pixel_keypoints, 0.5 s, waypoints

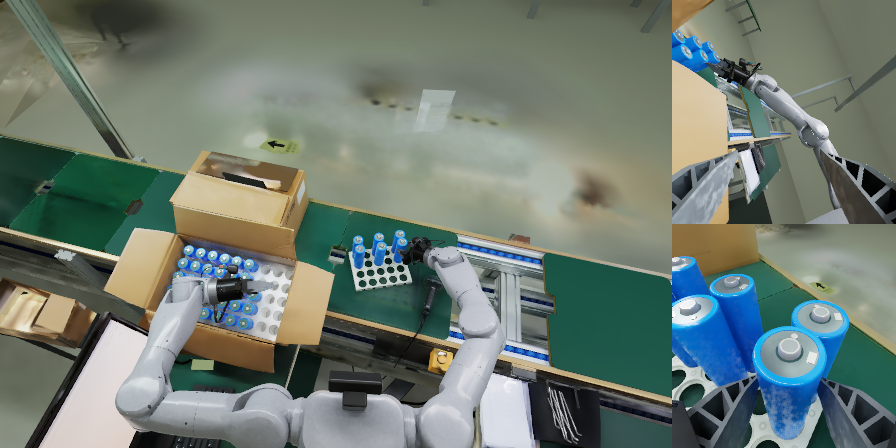R 263 92 1435, -52 -18 84, 77 -52 37, 39. L -197 192 1088, 99 -8 11, 8 -25 -96, 65. Camera 1354, 0 -56 -83

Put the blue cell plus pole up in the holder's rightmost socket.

R587547505564538510567533500 L396600500435591496437596504
